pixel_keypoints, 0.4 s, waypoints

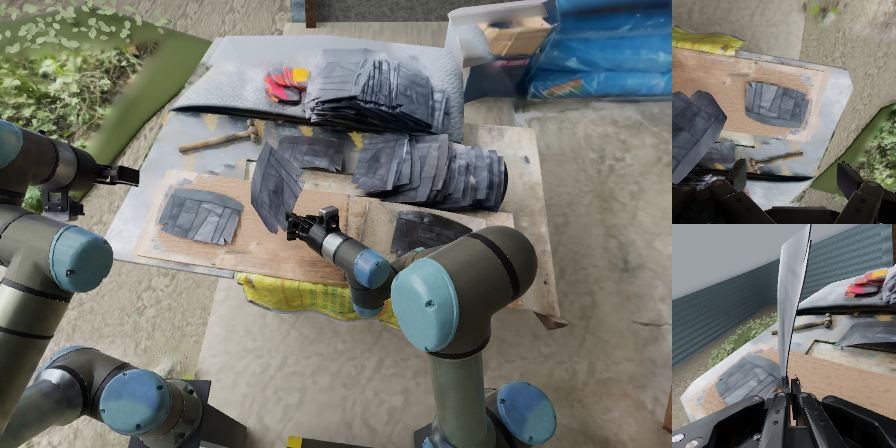R -119 -18 1059, -65 -40 64, 75 -27 60, 4. L -443 -86 798, -2 4 100, -100 -2 -1, 87. Camera 1067, 2 -53 -85

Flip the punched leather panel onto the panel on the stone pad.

R484518499453493506457485492
